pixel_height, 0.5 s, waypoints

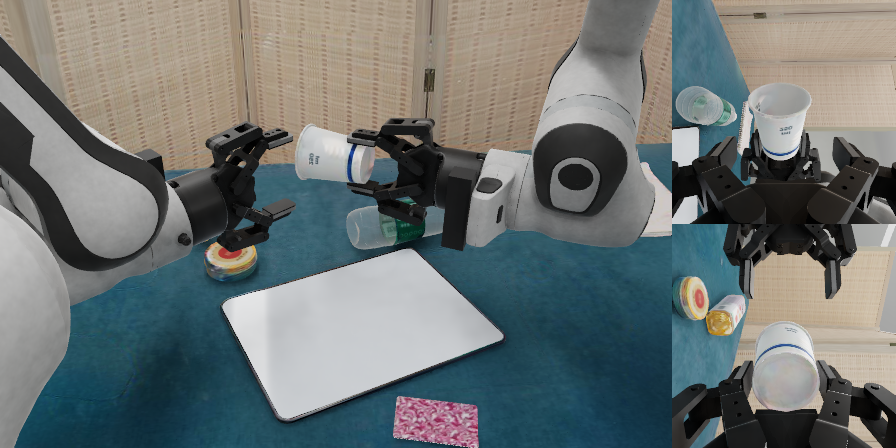R 30 349 710, -92 0 40, 0 -100 -1, 55. L -60 343 671, 74 0 68, 0 -100 0, 85. Camera 522, 0 53 85, 100 0 0

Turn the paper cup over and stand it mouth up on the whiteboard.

R360160176500499500501 L287173178500500500501
